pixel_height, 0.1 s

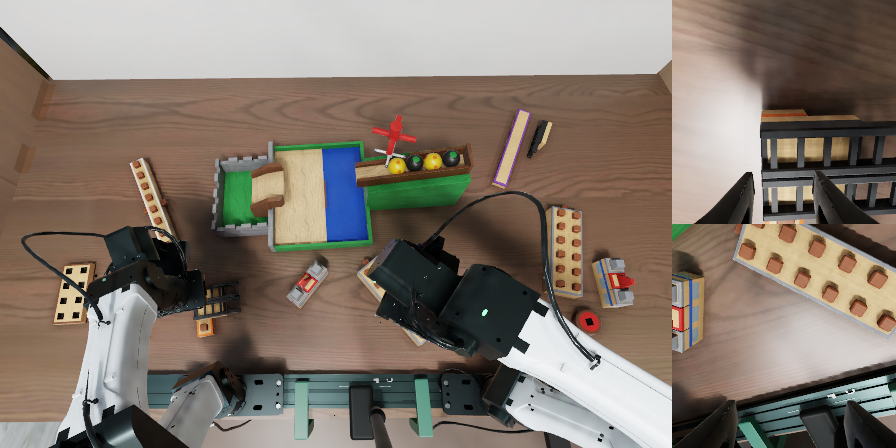R 95 614 80, -17 98 13, 88 21 -43, 49. L -296 732 122, -3 99 14, 98 0 19, 29. Camera 806, -2 94 34, 100 2 0

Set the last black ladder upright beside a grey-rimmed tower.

R393280208514492506501 L190292078502500501499
